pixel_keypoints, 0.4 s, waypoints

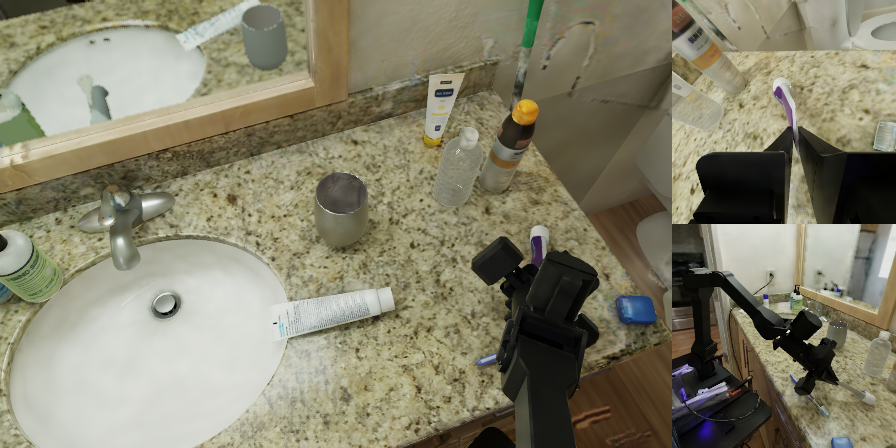R 292 78 778, 31 -33 89, 71 70 1, 2. Camera 758, -1 -52 -85

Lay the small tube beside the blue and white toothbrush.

R693643511687580511696592510
